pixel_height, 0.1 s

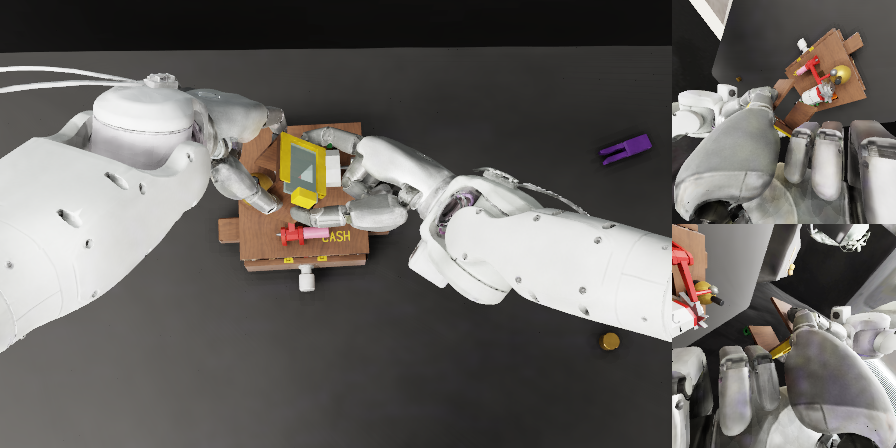R -34 803 228, -90 41 -15, 1 -32 -95, 60, tips -56 -58 198, -53 -129 198, -23 -75 100, -5 -78 94, 15 -85 83. L -73 780 234, 23 93 -29, -1 30 95, 60, tips -49 64 199, -48 136 199, -17 77 102, 2 78 96, 21 80 84. Camera 1026, 0 97 23, 100 0 0

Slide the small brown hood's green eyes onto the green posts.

R305189223500500500456 L264172257500500500511t498496500i498504500m500500500l500500500
